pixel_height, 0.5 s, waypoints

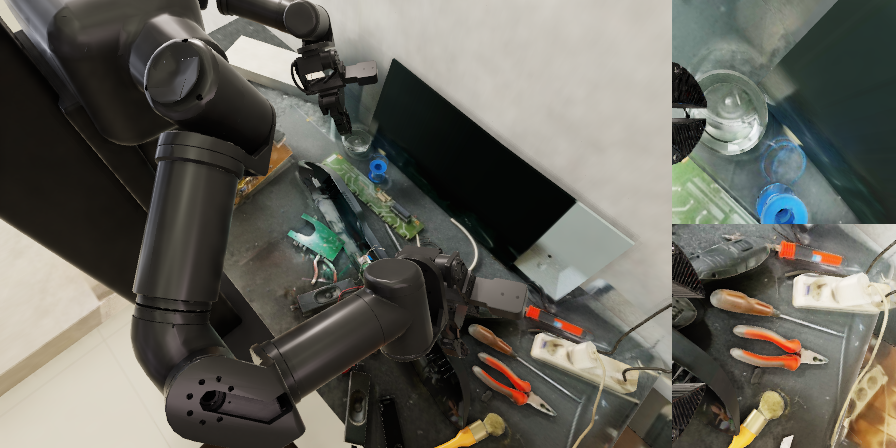R 247 775 174, 46 87 -19, -39 0 -92, 68. L 29 885 754, 30 95 1, -1 1 -100, 8. Camera 957, 0 89 46, 100 0 0

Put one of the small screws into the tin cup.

R467331182500500500501 L356139037499496498496
